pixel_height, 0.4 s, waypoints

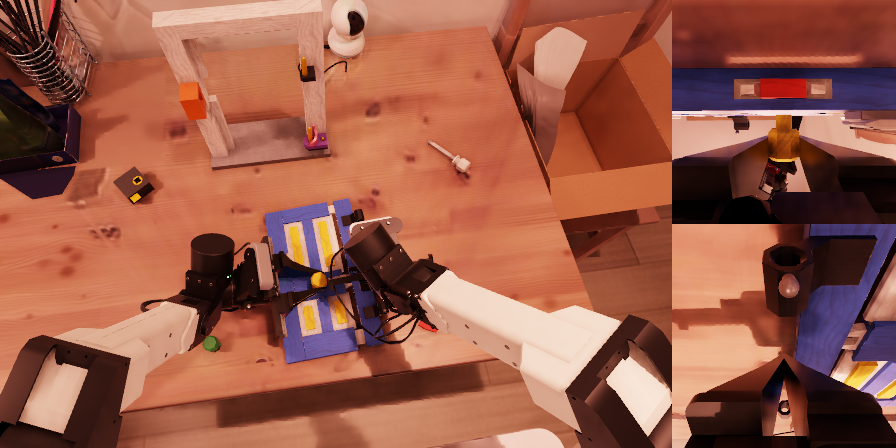R 67 730 244, -12 87 47, -98 -2 -21, 0. L -29 709 206, 92 34 19, -20 -1 98, 26. Camera 752, 0 91 40, 100 0 0

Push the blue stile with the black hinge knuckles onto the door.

R373264018501501499500 L315284026496495506474
